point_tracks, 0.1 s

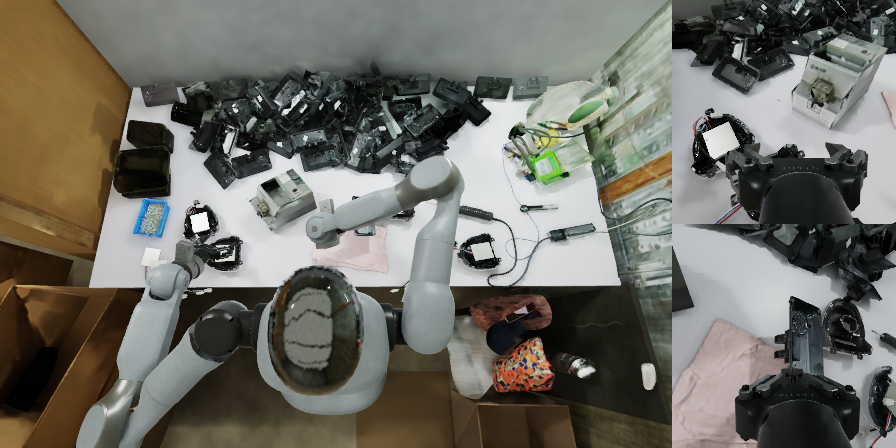R 69 4 1265, 39 -3 92, 91 -17 -39, 2. L -394 51 1188, 19 -36 91, 96 25 -11, 95. Camera 1302, 0 -30 -95
0: (342.7, 226.3, 1.154)
1: (351.8, 225.5, 1.269)
2: (357.3, 224.5, 1.260)
10: (204.0, 254.0, 1.078)
11: (238.3, 242.9, 1.182)
12: (207.6, 234.5, 1.194)

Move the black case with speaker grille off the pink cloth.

0: (341.5, 219.8, 1.165)
1: (350.9, 219.5, 1.280)
2: (355.9, 218.7, 1.272)
10: (212.4, 253.6, 1.081)
11: (244.1, 244.0, 1.188)
12: (216.3, 236.6, 1.198)
